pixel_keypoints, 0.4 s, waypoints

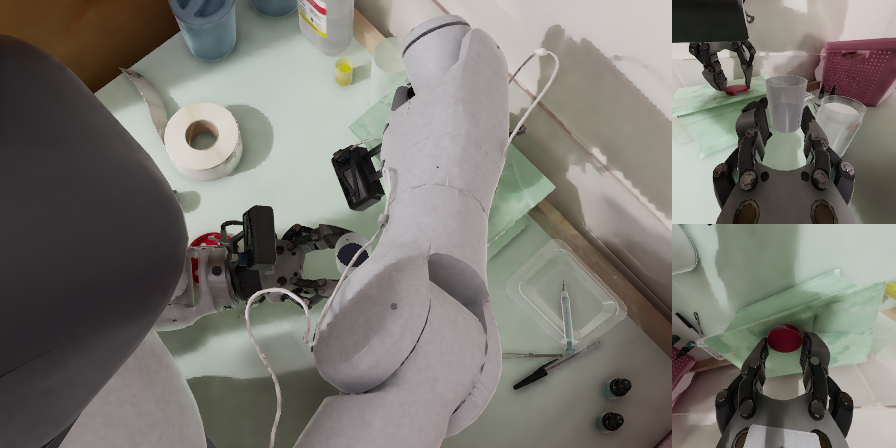R 113 -70 1042, 0 31 95, -35 -89 29, 46. L 23 44 1014, 98 -15 -14, 10 95 -31, 42. Camera 1105, 0 -30 -95

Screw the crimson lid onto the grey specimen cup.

R601352489593425496586404484 L424575500519566506518542494
